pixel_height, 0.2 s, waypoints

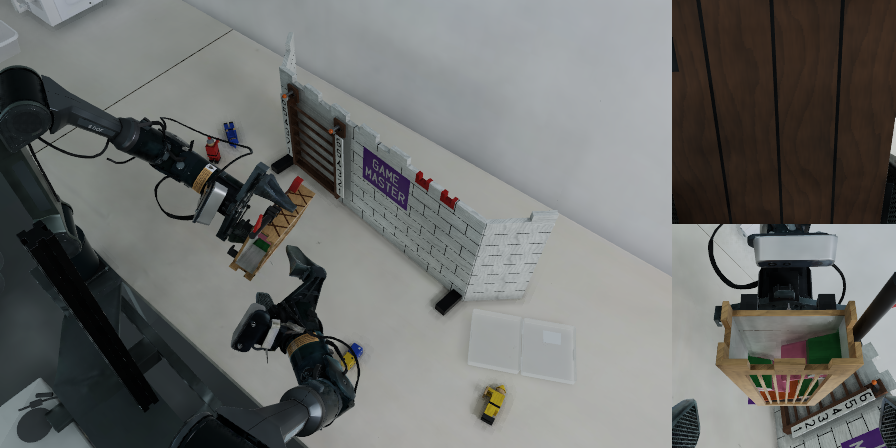R -98 802 513, -35 13 93, 50 -81 30, 99. L -114 844 645, 83 36 -44, -51 81 -30, 87. Camera 1010, -1 79 61, 100 1 0

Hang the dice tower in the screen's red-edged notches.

R273265205499501502501 L275225167501500500459
